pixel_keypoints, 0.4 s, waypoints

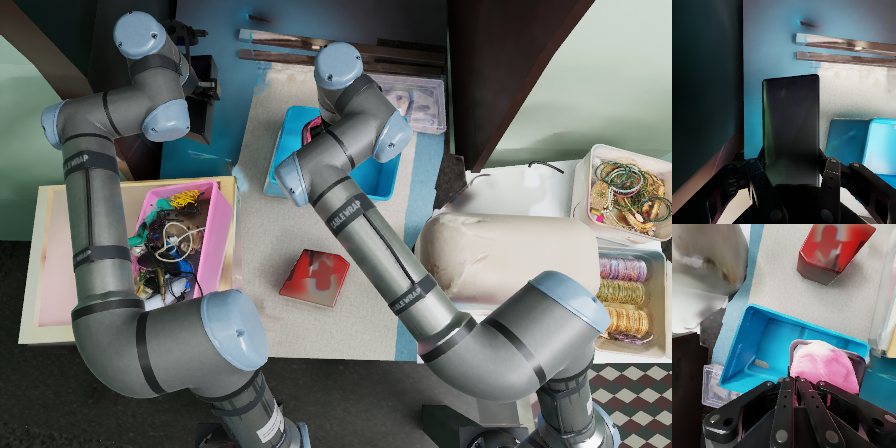R 13 -173 1047, 3 24 97, -99 16 0, 4. L -311 -274 1068, 0 8 100, 100 2 0, 68. Camera 1207, 0 -23 -97

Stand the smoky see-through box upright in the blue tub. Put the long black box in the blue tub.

R488339549495374544488376543 L343286499371317499350316499
